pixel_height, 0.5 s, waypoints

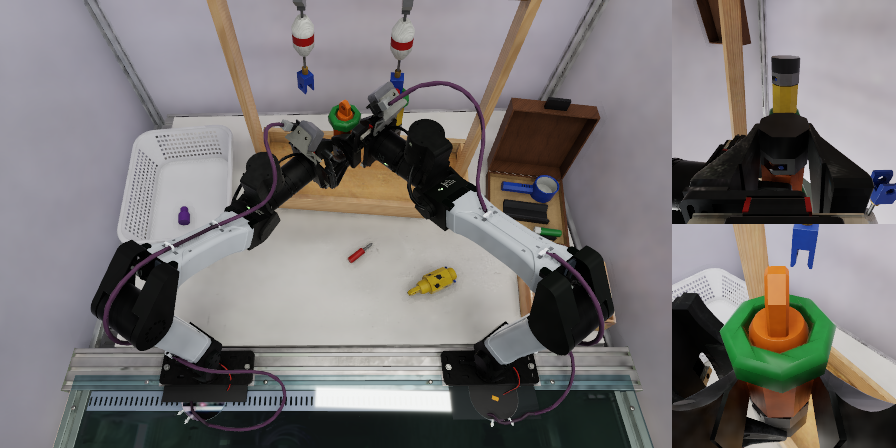R 2 614 561, -73 -3 68, 69 0 73, 44. L -2 665 557, 75 -10 66, -66 2 75, 46. Camera 948, -2 87 50, 100 2 0

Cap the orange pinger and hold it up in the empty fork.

R344135322497508499486 L342153273499491502486
